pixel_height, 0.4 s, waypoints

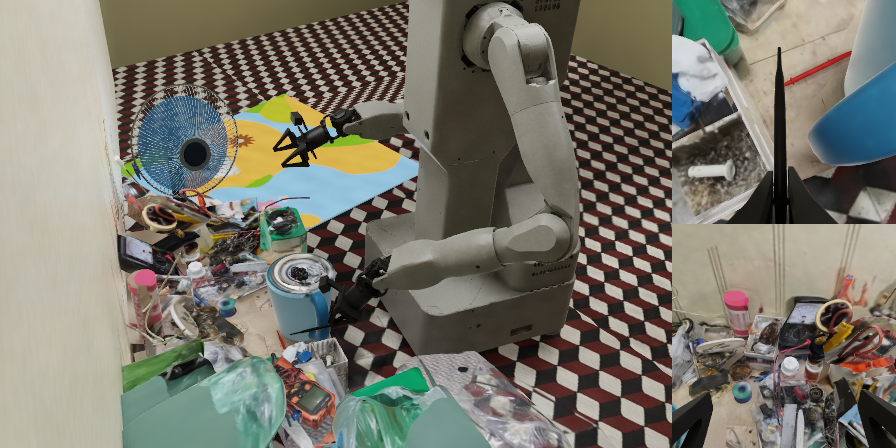R -161 1035 1866, -88 36 -31, -33 -2 94, 89. L -9 1311 1450, -59 80 1, 10 7 99, 9. Camera 1471, 0 56 83, 100 0 0

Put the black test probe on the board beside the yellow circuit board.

R281156438500500500499 L309323166502531489496
